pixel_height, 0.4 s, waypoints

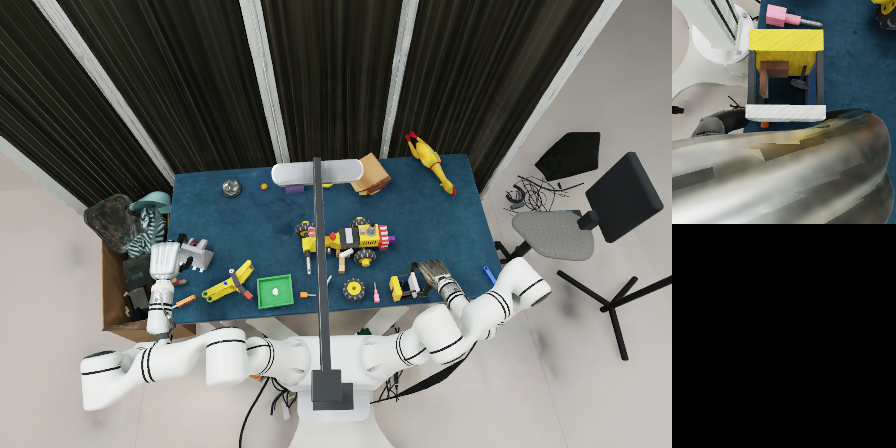R 270 1292 434, -48 87 -10, -20 0 98, 67, tips -9 78 136, -18 136 151, -18 82 83, -33 77 73, -53 77 67. L -456 1115 480, 31 74 60, -17 -58 80, 45, tips -3 86 143, 13 126 161, 19 77 104, 39 77 99, 54 76 80. Camera 1356, 0 89 45, 100 0 0

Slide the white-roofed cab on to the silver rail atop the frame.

R414271121518486487454t500499500i500500500 L188250241500500500505t500501499i500500500r500500500
